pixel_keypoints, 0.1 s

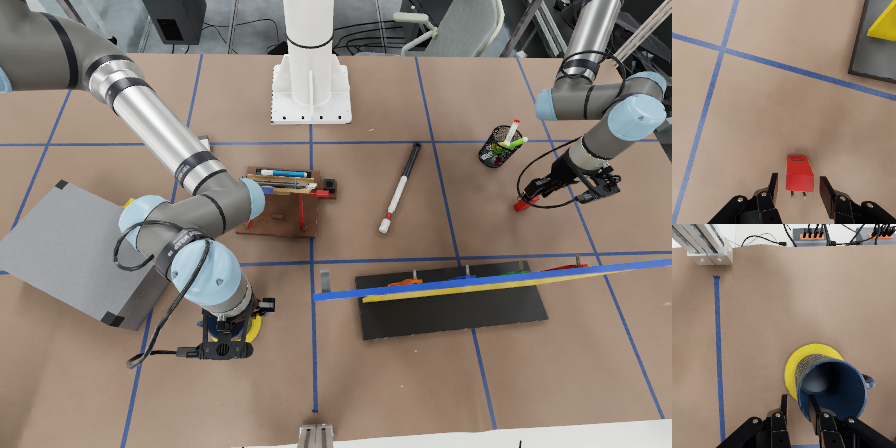R -192 192 669, -9 43 90, -100 -1 -10, 29. L 553 -79 864, -5 41 91, -95 26 -17, 54. Camera 804, 5 -41 -91

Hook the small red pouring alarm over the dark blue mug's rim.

R395612461421630468393631467 L724428523684466521704459519
